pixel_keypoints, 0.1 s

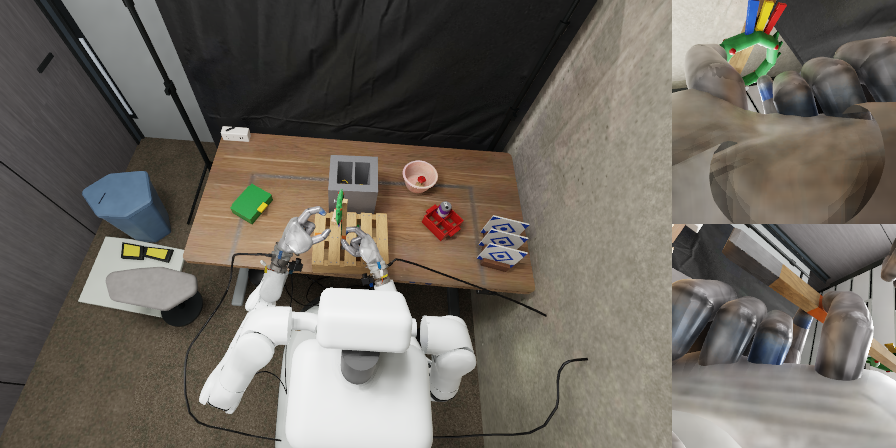R 26 48 1257, -95 -27 -18, -15 87 -47, 11, tips -44 -158 215, -46 -191 218, -19 -163 136, 2 -167 131, 22 -172 125. L -34 -3 1092, 97 -24 0, -24 -97 10, 41, tips -44 137 216, -46 200 218, -11 152 137, 10 155 132, 31 158 127. Camera 1379, 1 -48 -88

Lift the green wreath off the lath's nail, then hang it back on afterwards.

R538534499508516497507524501t500500500i500500500 L451516495486483494491516493i500500500
